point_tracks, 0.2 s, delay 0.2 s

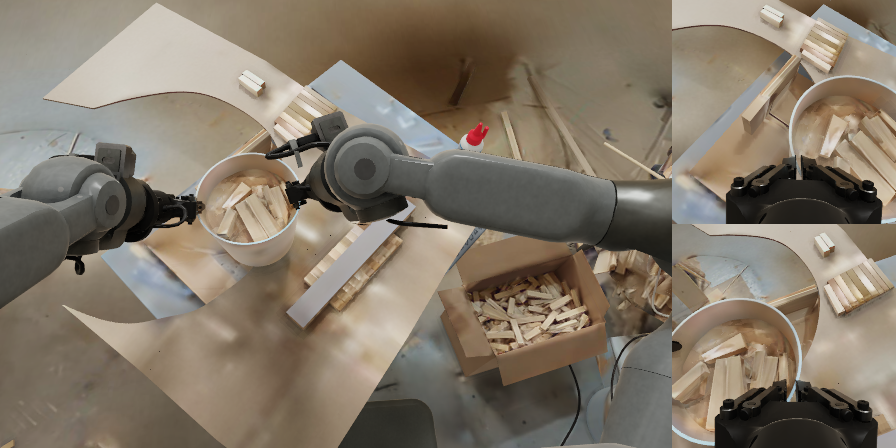R -66 -51 822, -35 4 94, 87 -36 34, 12. L -226 -29 807, 20 -5 98, 98 9 -20, 8. Camera 961, 0 -45 -89
0: (319.5, 185.3, 0.710)
1: (288.7, 196.8, 0.817)
2: (305.4, 190.5, 0.827)
10: (159.9, 207.4, 0.690)
11: (207.8, 207.2, 0.804)
12: (192.5, 205.8, 0.810)

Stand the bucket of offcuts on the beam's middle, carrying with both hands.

0: (336.7, 185.3, 0.703)
1: (306.3, 194.6, 0.812)
2: (316.8, 190.6, 0.819)
10: (175.5, 208.9, 0.685)
11: (219.0, 207.5, 0.801)
12: (207.8, 206.5, 0.805)
